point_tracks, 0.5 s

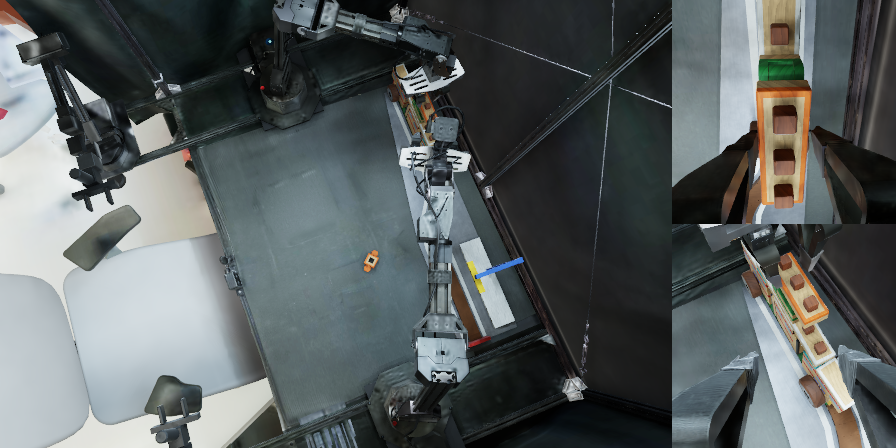R 219 -204 1140, 5 -67 74, 99 10 2, 46. L 232 -319 1256, 0 21 98, 93 -36 7, 31. Camera 1349, 1 -20 -98
0: (434.3, 167.1, 1.052)
1: (415.5, 135.6, 1.140)
2: (443.3, 138.5, 1.141)
10: (434.8, 77.2, 1.139)
11: (434.8, 97.3, 1.258)
12: (416.7, 104.0, 1.254)

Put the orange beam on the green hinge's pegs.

0: (434.2, 167.0, 1.052)
1: (415.3, 135.5, 1.139)
2: (443.6, 138.4, 1.141)
10: (434.0, 78.2, 1.144)
11: (428.6, 100.1, 1.262)
12: (421.5, 102.8, 1.261)
